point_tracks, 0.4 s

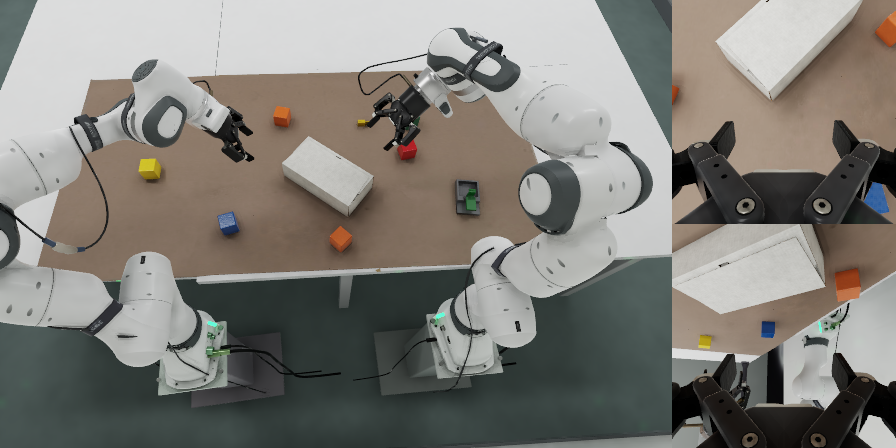R 112 -238 1086, -68 60 41, 47 80 -38, 87. L -240 -218 1112, 49 32 81, 12 89 -43, 88. Camera 1111, 1 -43 -90
0: (409.3, 106.8, 1.036)
1: (366.7, 124.6, 1.107)
2: (386.3, 152.2, 1.065)
10: (220.6, 124.8, 1.015)
11: (251.9, 162.8, 1.089)
12: (250.7, 132.1, 1.135)

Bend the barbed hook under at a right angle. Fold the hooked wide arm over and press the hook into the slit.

done
